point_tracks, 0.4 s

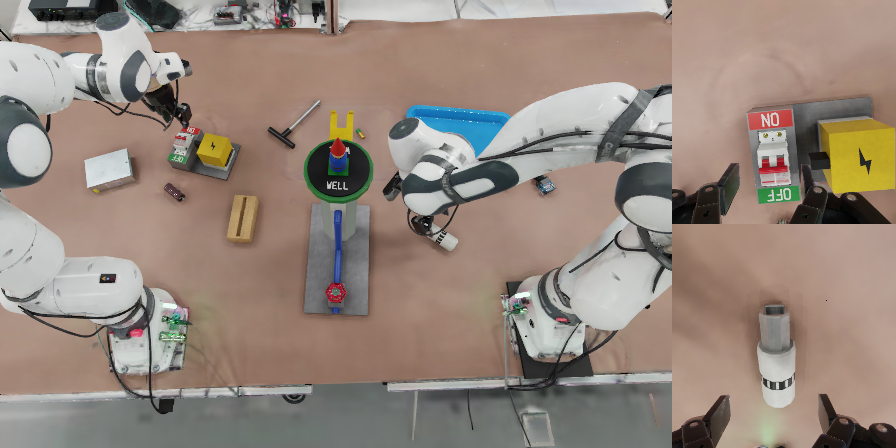R 276 -1 1108, 40 58 72, 59 -76 29, 72. L -454 -291 1175, 2 36 93, 94 32 -14, 51. Camera 1120, -2 -37 -93
0: (428.1, 195.8, 1.022)
1: (429.8, 236.8, 1.094)
2: (447.3, 210.9, 1.121)
10: (159.5, 94.3, 1.063)
11: (187.9, 125.5, 1.170)
12: (166.1, 118.5, 1.180)

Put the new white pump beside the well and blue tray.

0: (427.7, 202.7, 1.051)
1: (429.1, 242.2, 1.124)
2: (446.5, 216.9, 1.150)
10: (162.2, 90.7, 1.030)
11: (196.1, 124.6, 1.131)
12: (172.2, 113.3, 1.153)
